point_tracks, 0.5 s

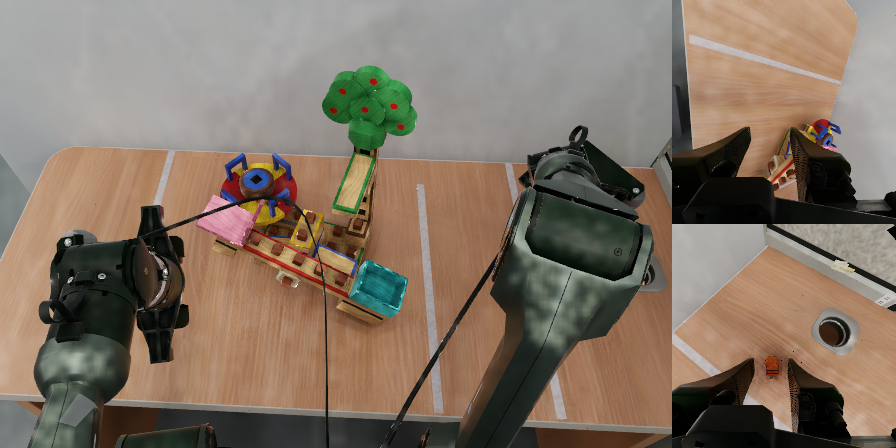R 358 6 825, 41 29 86, 54 68 -49, 39. L -198 73 648, -5 13 99, -11 -99 13, 50. Camera 712, 0 -58 -81
0: (564.9, 202.1, 0.721)
1: (553.6, 214.7, 0.839)
2: (582.5, 241.1, 0.811)
10: (142.2, 281.9, 0.529)
11: (170.4, 255.9, 0.653)
12: (174.3, 313.4, 0.644)

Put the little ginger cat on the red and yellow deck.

0: (564.6, 202.7, 0.723)
1: (563.7, 223.1, 0.831)
2: (573.4, 232.1, 0.821)
10: (142.2, 281.9, 0.530)
11: (170.3, 255.8, 0.653)
12: (174.1, 313.6, 0.644)
